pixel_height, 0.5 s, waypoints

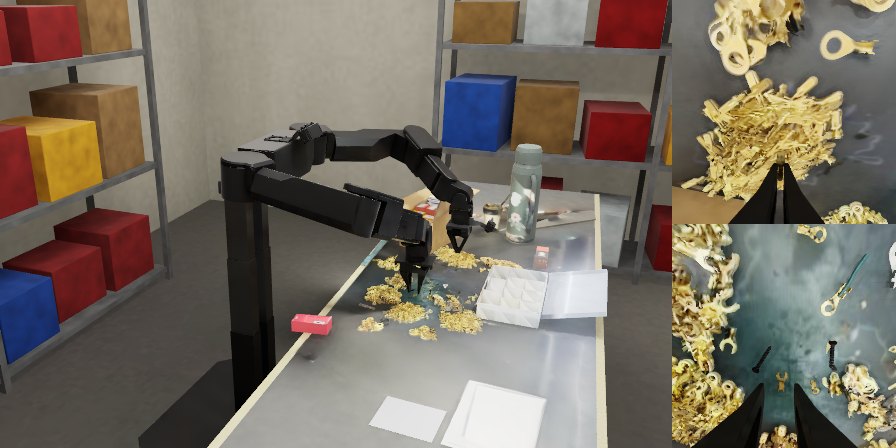R 214 770 1597, 1 100 1, 94 0 -33, 23. L 375 752 1838, -1 100 0, -37 0 -93, 4. Base. Camera 792, 0 34 94, 100 0 0

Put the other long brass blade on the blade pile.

R415289021500500500501 L458249040500499500498 B500500500
